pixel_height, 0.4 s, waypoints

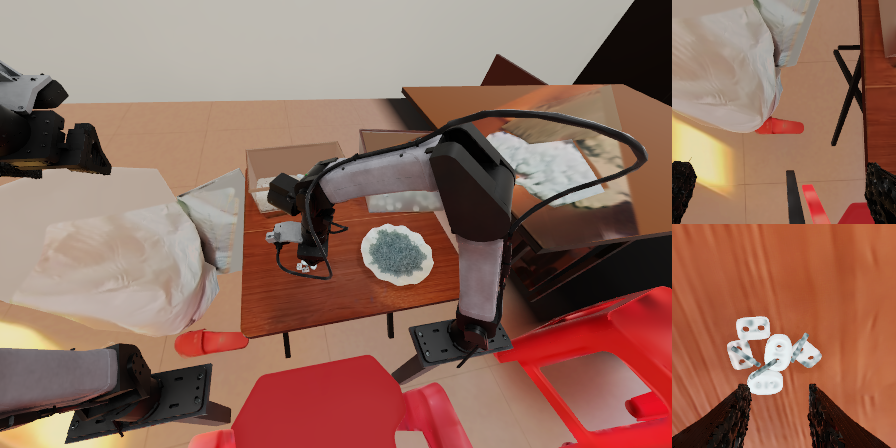R -20 547 346, -4 100 3, 2 -3 100, 34. L -384 271 311, -6 90 43, 99 -1 16, 94. Camera 577, 5 77 64, 100 -7 0

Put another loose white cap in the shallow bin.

R316265003495498491501 L069169306
